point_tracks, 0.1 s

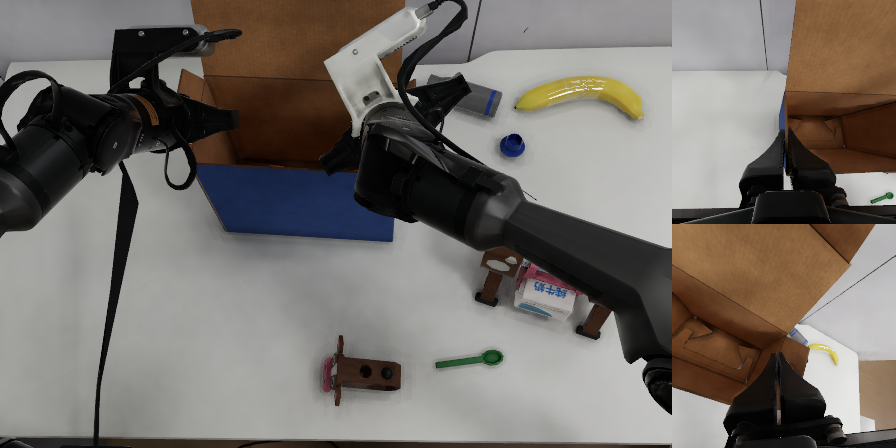R 61 -126 711, 6 -36 93, 85 -47 -24, 0. L -171 -123 742, 17 -20 96, 98 0 -17, 2. Camera 851, -5 -40 -92
0: (392.9, 136.0, 0.600)
1: (382.9, 114.8, 0.714)
2: (398.6, 105.5, 0.709)
10: (138.9, 122.2, 0.626)
11: (196.6, 117.1, 0.740)
12: (178.2, 117.6, 0.744)

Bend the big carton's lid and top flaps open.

0: (408.8, 136.7, 0.598)
1: (395.8, 114.7, 0.711)
2: (411.8, 105.5, 0.706)
10: (122.2, 125.2, 0.632)
11: (194.0, 117.7, 0.740)
12: (179.0, 119.8, 0.747)
